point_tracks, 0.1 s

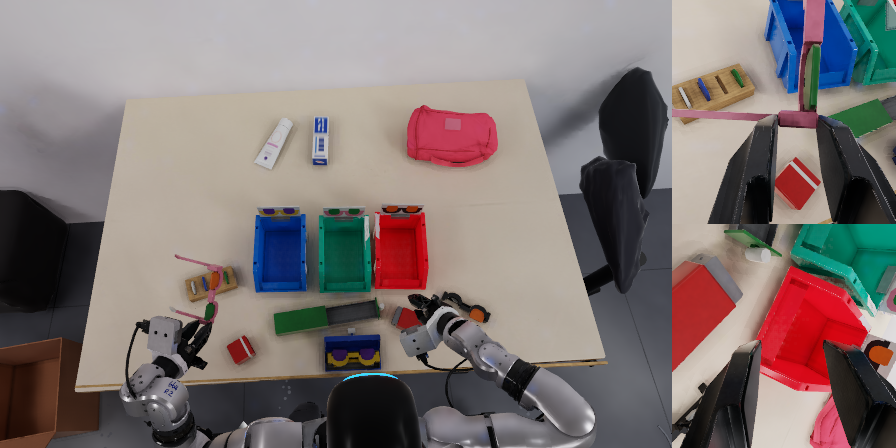R 165 170 928, -43 -18 89, -43 -82 -38, 35. L -254 193 846, 35 -49 80, 94 15 -31, 21. Camera 1035, 0 -41 -91
0: (453.1, 327.7, 0.822)
1: (419.8, 315.1, 0.939)
2: (410.4, 295.2, 0.918)
10: (161.2, 373.4, 0.751)
11: (211.9, 327.8, 0.840)
12: (193.8, 323.1, 0.853)

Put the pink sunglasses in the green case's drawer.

0: (442.4, 331.2, 0.818)
1: (408.5, 313.8, 0.933)
2: (395.7, 298.4, 0.905)
10: (185.2, 376.7, 0.758)
11: (231.2, 326.8, 0.839)
12: (222.5, 323.5, 0.846)
